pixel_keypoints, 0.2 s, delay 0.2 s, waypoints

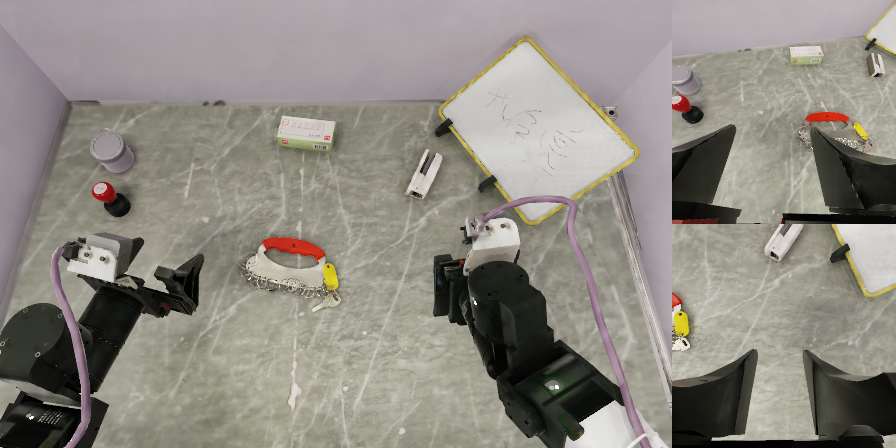R 183 75 634, -5 -53 85, 99 -13 -3, 53. L -240 38 604, 27 -80 53, 96 23 -14, 91. Camera 746, -1 -40 -92

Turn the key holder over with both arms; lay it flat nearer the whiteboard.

R609613526551566523590533533
